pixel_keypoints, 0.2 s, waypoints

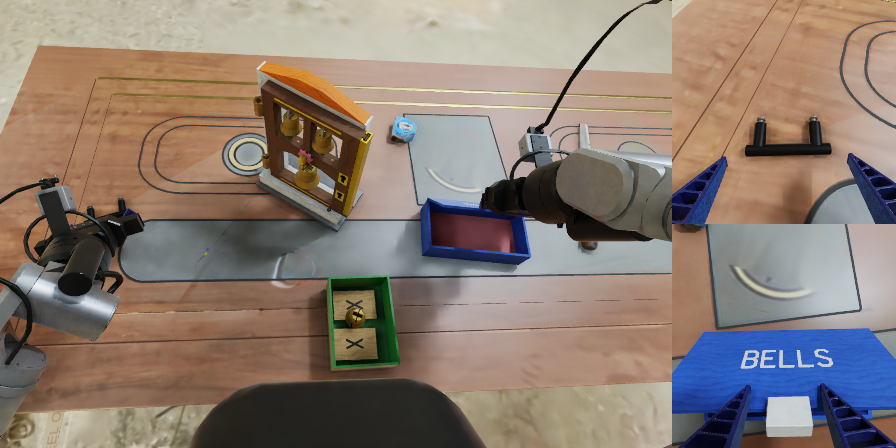R 308 -32 696, -6 -1 100, 99 10 6, 58. L -462 -10 715, -36 -44 82, 92 -31 23, 102. Camera 723, 9 -43 -90

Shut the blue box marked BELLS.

R688533533636514527672519526 L253538500301478501230508499
